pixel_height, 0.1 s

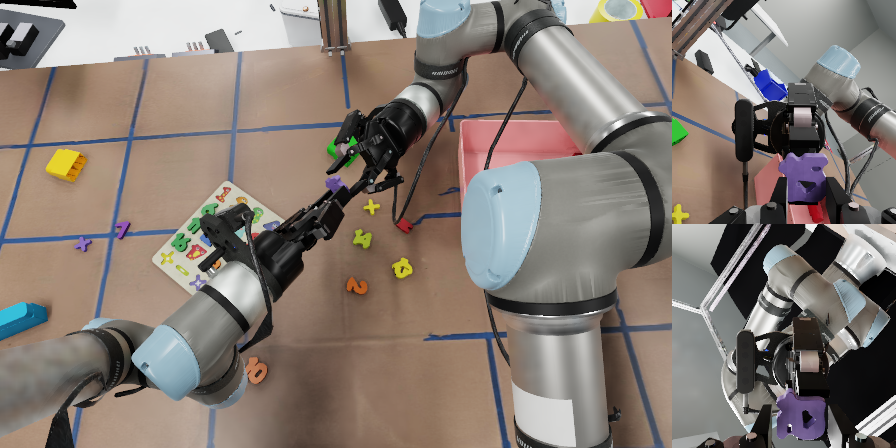R -25 551 313, -60 -21 -77, 52 63 -58, 40. L -33 551 288, 60 21 77, 60 -76 -25, 28. Camera 808, -6 91 41, 100 6 0

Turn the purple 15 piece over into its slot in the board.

R360174255506500496540 L324208258498501507472
